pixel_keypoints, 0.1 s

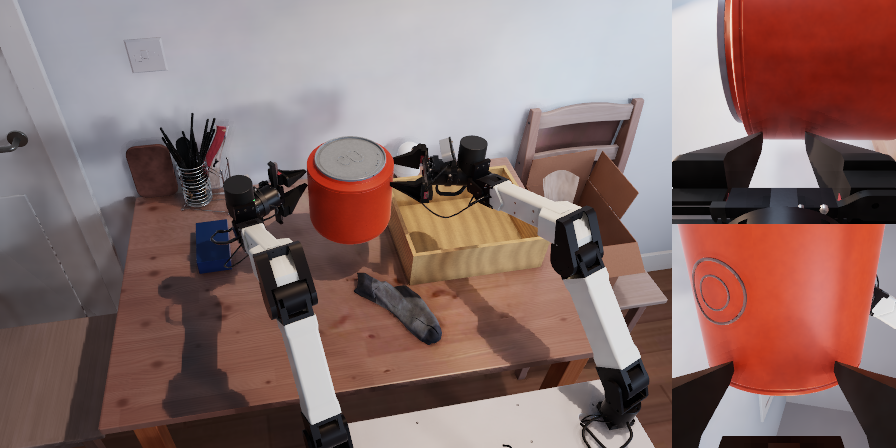R 137 -121 1323, -100 -2 4, -5 68 -73, 88. L -79 -104 1324, 74 -47 48, 2 73 68, 40. Camera 1113, 0 -72 -69

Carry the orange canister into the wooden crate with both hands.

R614423472559402460566450463 L445458486492444475491418476
